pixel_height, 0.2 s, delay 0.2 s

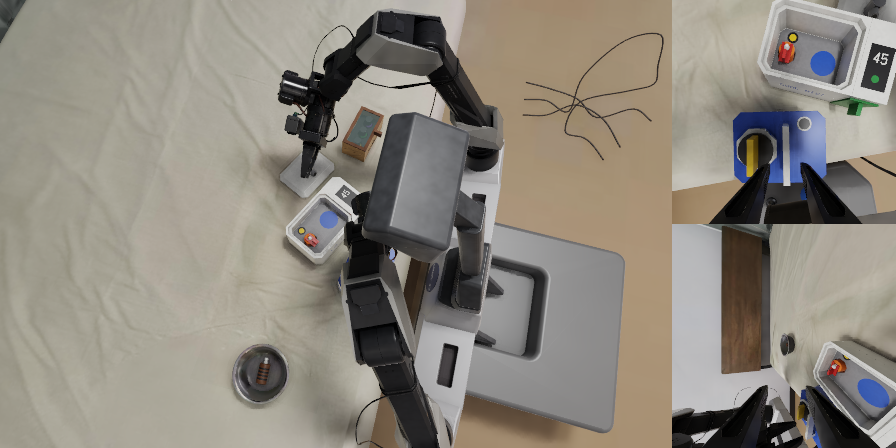R -68 809 368, -24 39 -89, 9 92 38, 35. L 81 896 186, 0 100 0, 42 0 91, 29. Camera 1051, 0 96 29, 100 0 0

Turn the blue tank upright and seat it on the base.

R305170242498500501501 L371260144499500500499
